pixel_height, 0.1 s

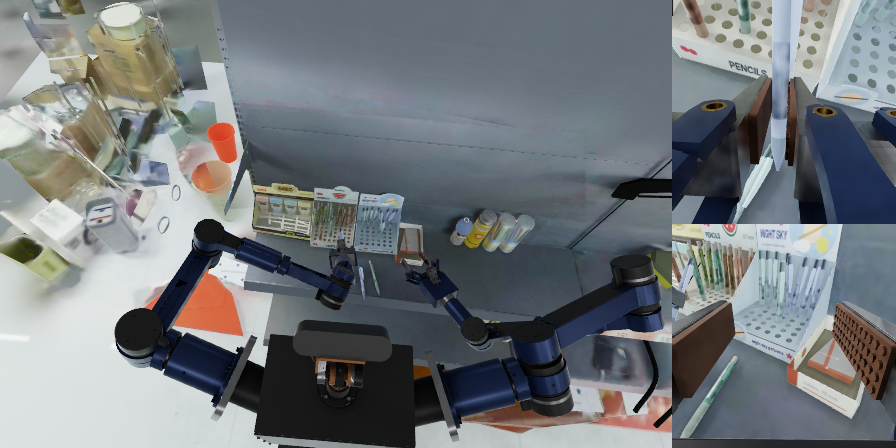R 271 1124 584, -42 26 87, 90 1 43, 59. L 46 1183 647, 2 77 64, 99 -11 10, 9. Camera 1272, 2 84 54, 100 -2 0

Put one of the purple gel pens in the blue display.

R413259148500500500501 L349245096521508501495
